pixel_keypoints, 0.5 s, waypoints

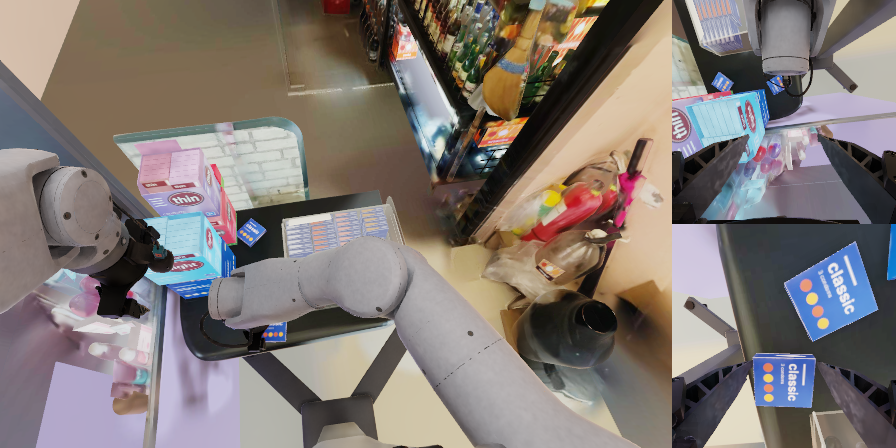R -183 263 825, 0 48 88, -2 -88 48, 73. L -311 99 533, -8 45 89, 2 89 -45, 82. Camera 868, 0 -48 -88

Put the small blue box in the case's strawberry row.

R419637501428679503431629498 L274551499304639497320545502
